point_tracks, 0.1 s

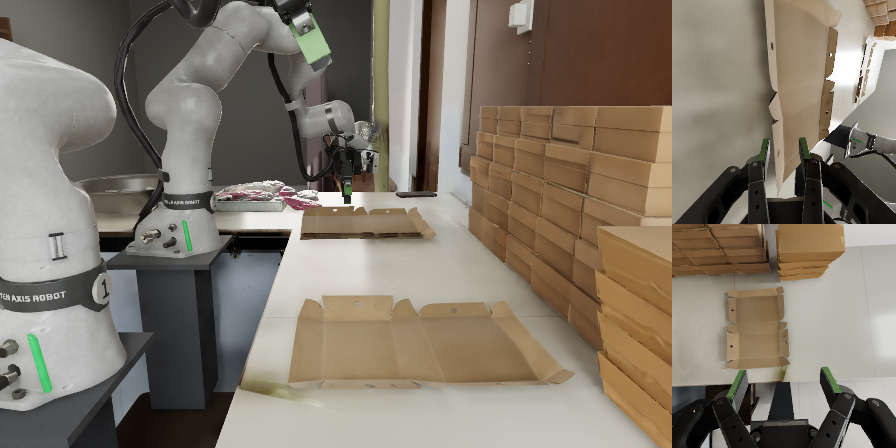R -14 -163 480, 46 86 22, -1 25 -97, 85. L 37 -87 1463, 5 83 -56, 3 -56 -83, 36. Camera 340, 0 -97 -24
0: (264.1, -51.5, 0.454)
1: (324.1, 68.2, 0.531)
2: (320.6, 59.8, 0.430)
10: (345.4, 166.7, 1.530)
11: (348.3, 190.4, 1.440)
12: (347.4, 201.5, 1.486)

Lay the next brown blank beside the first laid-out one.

0: (264.1, -51.5, 0.454)
1: (324.1, 68.1, 0.531)
2: (320.6, 59.7, 0.430)
10: (345.4, 168.5, 1.535)
11: (347.5, 192.3, 1.445)
12: (346.8, 203.2, 1.491)
